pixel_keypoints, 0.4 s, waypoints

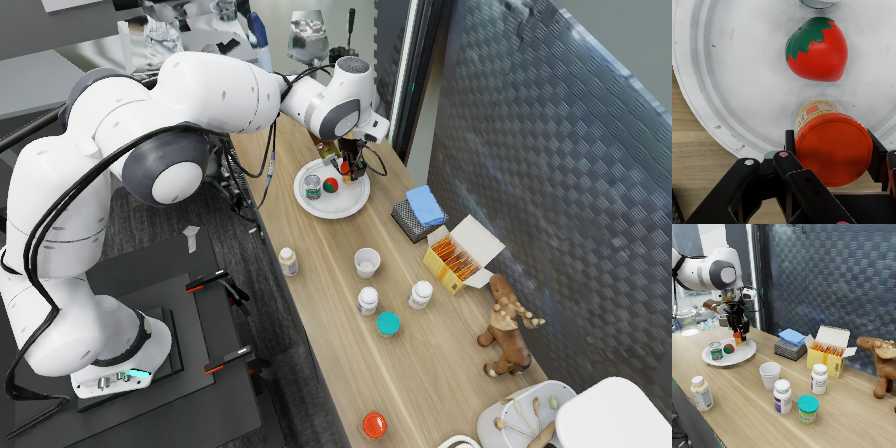R 41 -151 1052, 1 51 86, -37 -79 48, 51. Camera 873, 0 -52 -85

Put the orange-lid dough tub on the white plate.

R515378500516428509511416491
